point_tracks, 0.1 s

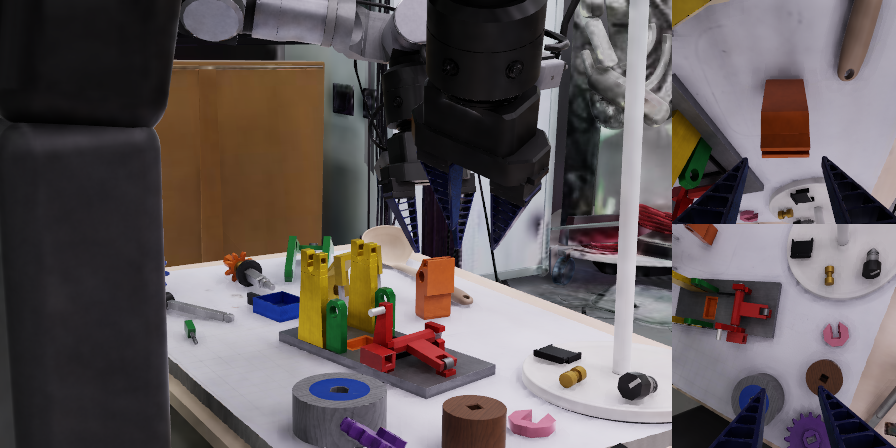R 123 4 863, 9 71 69, 76 40 -51, 43. L 129 25 1260, 10 99 -4, 92 -8 39, 58. Camera 385, 0 -98 -21
0: (477.2, 121.0, 0.780)
1: (446.5, 214.1, 0.879)
2: (505.8, 242.4, 0.847)
10: (426.6, 151.4, 1.264)
11: (462.4, 241.1, 1.275)
12: (409.4, 246.3, 1.244)

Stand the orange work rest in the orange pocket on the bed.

10: (427.2, 157.0, 1.265)
11: (462.9, 246.6, 1.276)
12: (410.2, 251.9, 1.245)
